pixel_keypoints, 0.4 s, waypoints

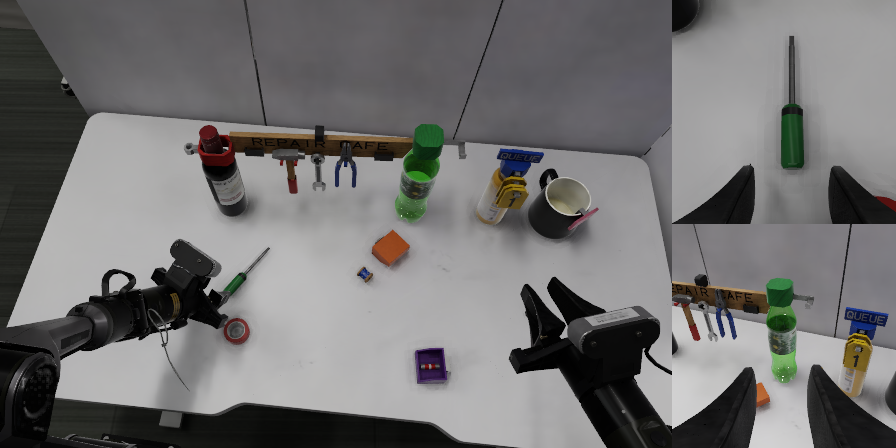R 241 81 622, -26 -70 67, 97 -21 16, 26. L -211 114 923, 34 -4 94, 80 53 -27, 40. Camera 938, 0 -46 -89

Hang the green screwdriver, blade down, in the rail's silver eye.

R767742499686611499725596500 L350611542404610536377580537
